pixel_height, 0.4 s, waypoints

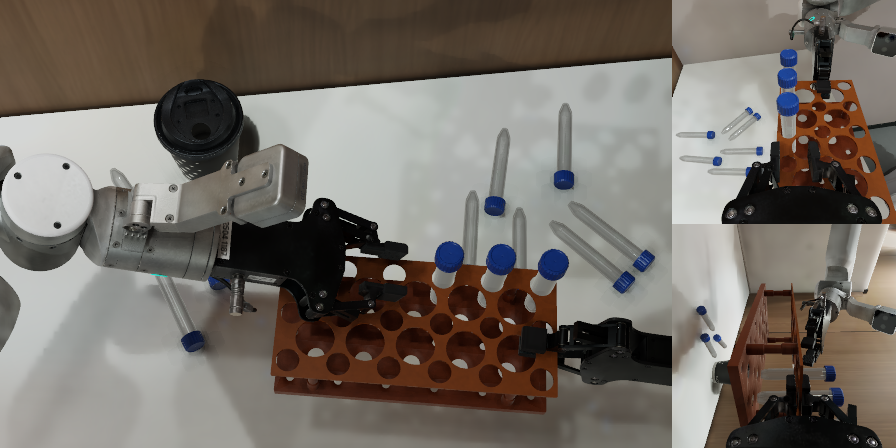R 153 748 245, -99 0 14, 0 -100 -1, 4. L 37 721 295, 94 35 -2, -4 6 -100, 26. Camera 970, 0 91 42, 100 0 0

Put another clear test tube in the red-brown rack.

R535344222500500500496 L308234267532517536505
